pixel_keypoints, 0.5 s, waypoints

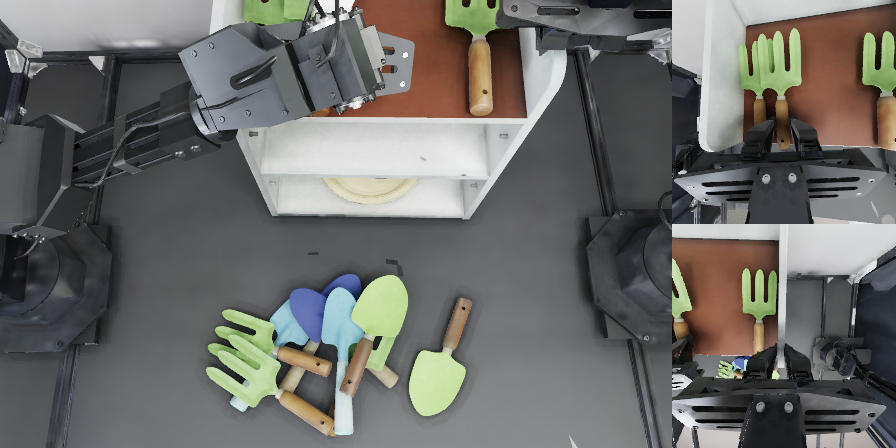R 200 -168 466, 3 -3 100, 100 2 -3, 11. L -18 -160 519, -10 -29 95, 99 3 11, 20. Camera 791, -2 -31 -95

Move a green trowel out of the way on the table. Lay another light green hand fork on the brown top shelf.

R788142499707225499729225500 L494265503509268504456264500
